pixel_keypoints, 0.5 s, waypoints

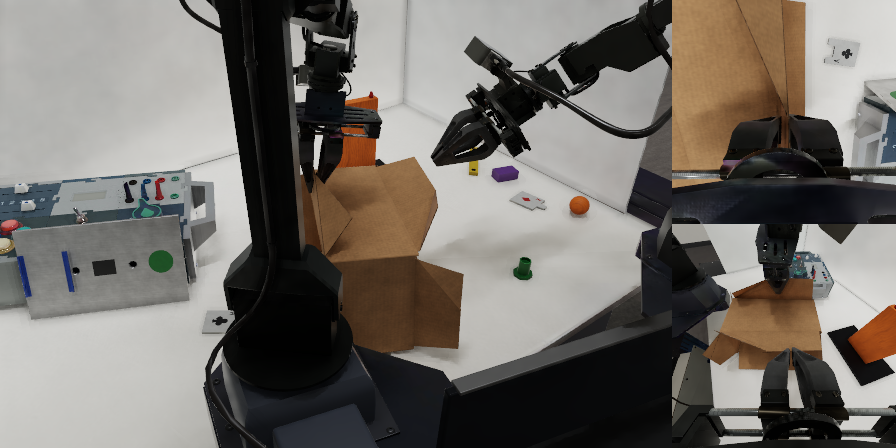R 154 -97 843, -81 54 22, -15 -56 81, 0. L -29 -59 801, -12 85 51, -98 -3 -18, 3. Camera 586, 0 -83 -56

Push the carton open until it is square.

R678317518608395518603386518 L483300521466427522480427521
